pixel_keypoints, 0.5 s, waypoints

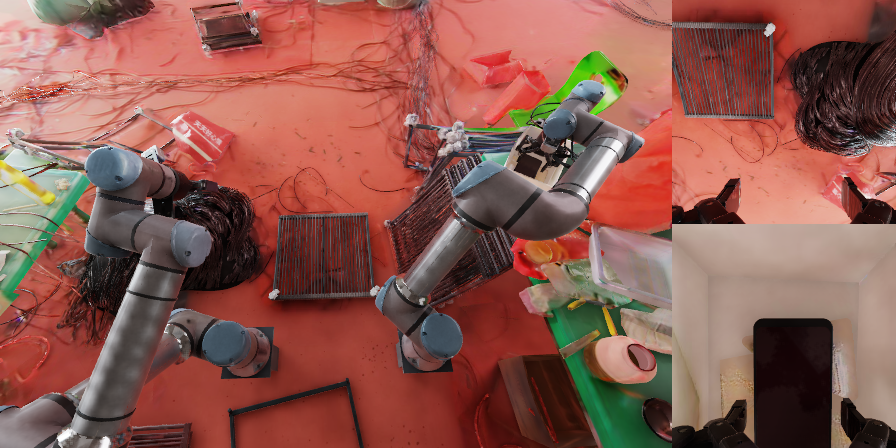R 731 -222 1083, 2 51 86, -80 -50 32, 84. L -385 -90 803, 1 2 100, -100 5 1, 88. Camera 1355, -3 -50 -86

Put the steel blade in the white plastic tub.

R731343413724395418690375425
